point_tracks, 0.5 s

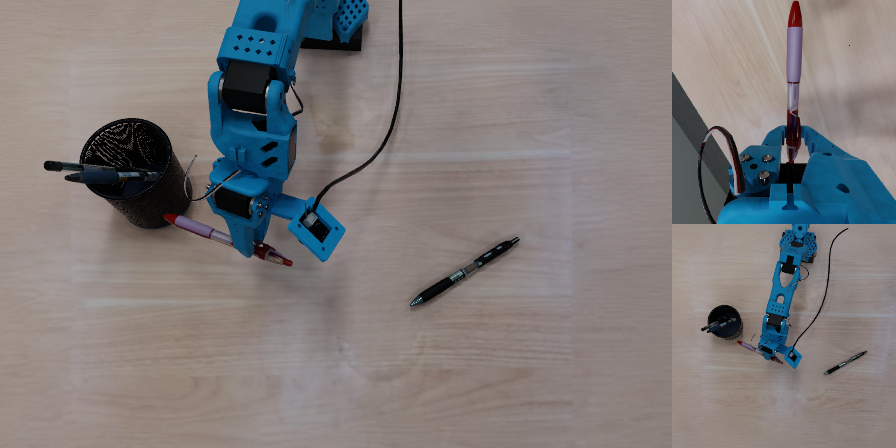R -81 22 475, -8 74 67, 40 -59 70, 12. Camera 538, 0 -36 -93
0: (243.0, 137.1, 0.394)
1: (238.8, 258.7, 0.464)
2: (256.8, 236.9, 0.486)

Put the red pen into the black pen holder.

0: (196.5, 48.3, 0.338)
1: (160.2, 222.1, 0.361)
2: (188.3, 222.9, 0.372)
